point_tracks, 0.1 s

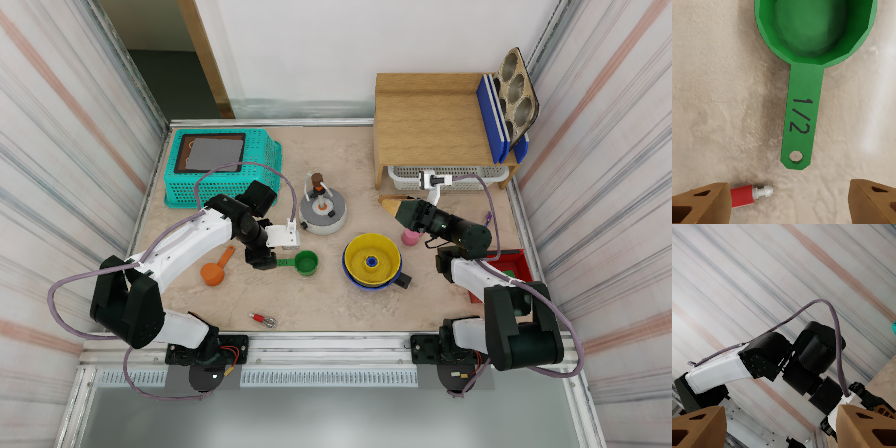R 104 -45 769, -93 -35 -11, -4 -20 98, 46. L -169 74 947, 21 41 89, 16 88 -45, 49. Camera 960, -1 -48 -88
0: (437.0, 222.8, 0.782)
1: (388.5, 204.8, 0.737)
2: (382.9, 200.3, 0.801)
10: (251.3, 234.6, 0.840)
11: (271.4, 265.0, 0.931)
12: (269.4, 240.6, 0.962)

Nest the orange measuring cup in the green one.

0: (436.9, 222.8, 0.782)
1: (388.4, 204.8, 0.737)
2: (382.9, 200.4, 0.801)
10: (236.6, 238.6, 0.843)
11: (258.2, 270.6, 0.931)
12: (250.0, 245.0, 0.967)
